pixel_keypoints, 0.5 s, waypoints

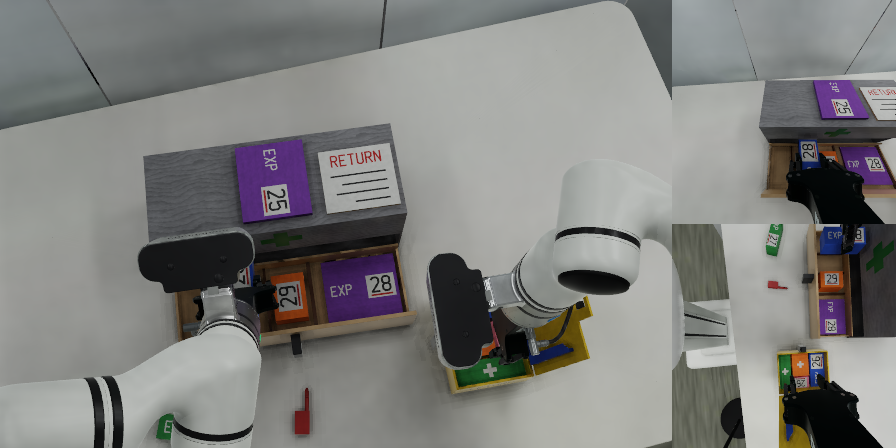R 178 117 821, -2 34 94, -16 -93 33, 46. L -111 74 841, -8 -18 98, 99 -14 6, 36. Camera 900, 0 -33 -94

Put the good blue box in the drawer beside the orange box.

R685617499664695500651615499 L398658542427605536384615537
